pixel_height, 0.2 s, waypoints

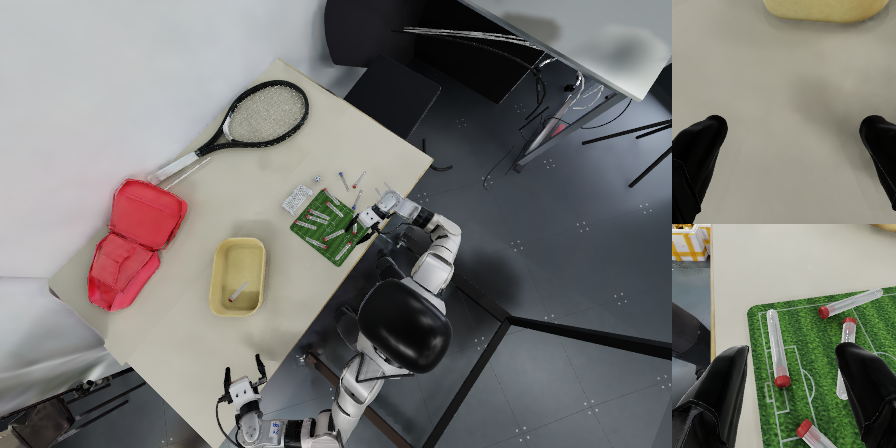R 58 809 158, -68 43 -59, -66 0 75, 50. L -273 816 -227, -41 53 74, 91 22 35, 73. Camera 880, 0 97 24, 100 0 0

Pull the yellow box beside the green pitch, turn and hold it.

R351241068520494478489 L245340087492514491485
